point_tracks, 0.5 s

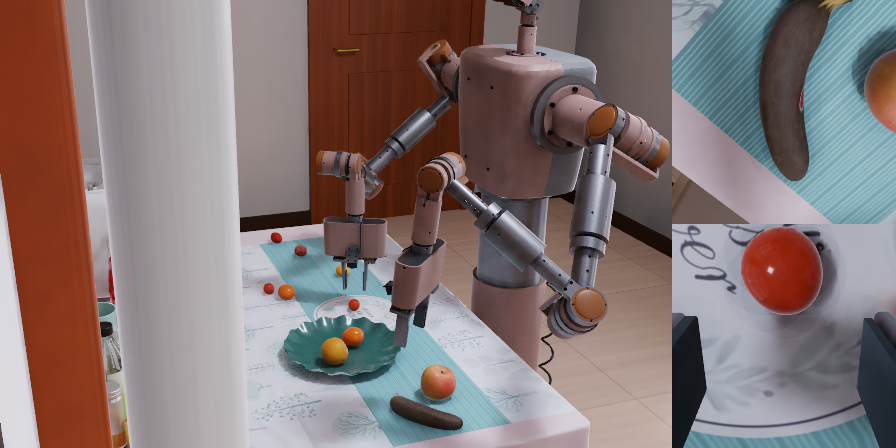R 45 142 1984, 1 95 31, -99 -5 16, 40. L 134 191 1509, -9 92 39, 47 -30 83, 78. Camera 878, 0 -94 -35
0: (355.1, 235.9, 1.947)
1: (367.6, 284.5, 1.979)
2: (342.6, 283.0, 1.989)
10: (418.9, 270.0, 1.463)
11: (420.6, 318.8, 1.550)
12: (399.3, 340.9, 1.469)

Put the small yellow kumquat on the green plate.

0: (341.1, 202.8, 2.103)
1: (357.6, 249.4, 2.105)
2: (331.6, 251.4, 2.099)
10: (418.8, 270.0, 1.463)
11: (420.5, 318.8, 1.550)
12: (399.2, 340.9, 1.469)
